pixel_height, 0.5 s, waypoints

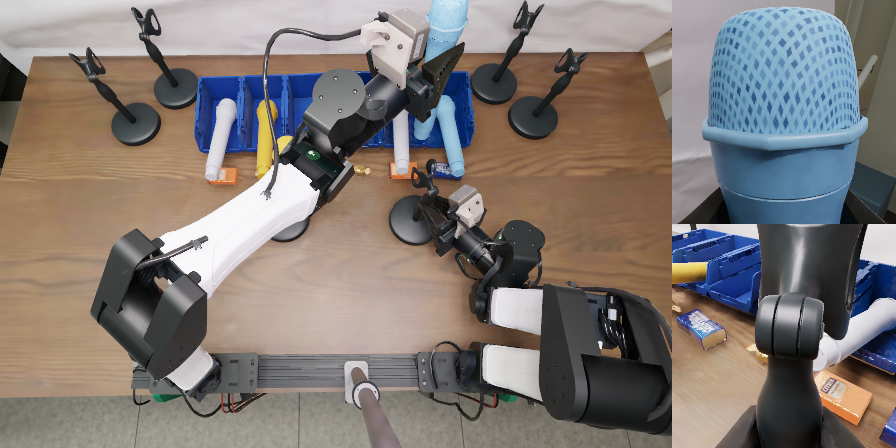R 171 668 251, -58 22 78, 80 -1 60, 24. L 139 393 368, 75 -19 63, 61 -18 -77, 37. Camera 791, -1 95 30, 100 1 0

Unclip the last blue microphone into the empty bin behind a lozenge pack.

R445192190499506500476 L423037386492491512463
